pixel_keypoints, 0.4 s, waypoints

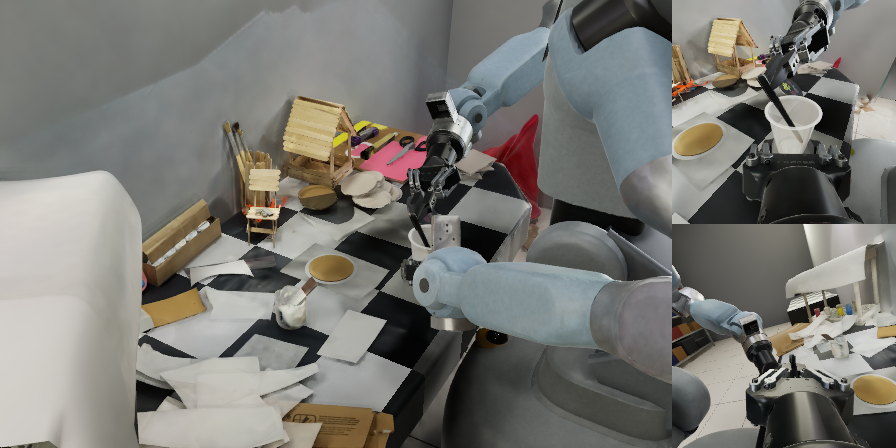R 131 -11 1123, -35 68 -64, -86 4 51, 9. L 158 76 1187, 2 0 100, 100 1 -2, 55. Camera 713, 0 -85 -53

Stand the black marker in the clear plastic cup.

R599425504596493499564495510 L600574500611567500571566500
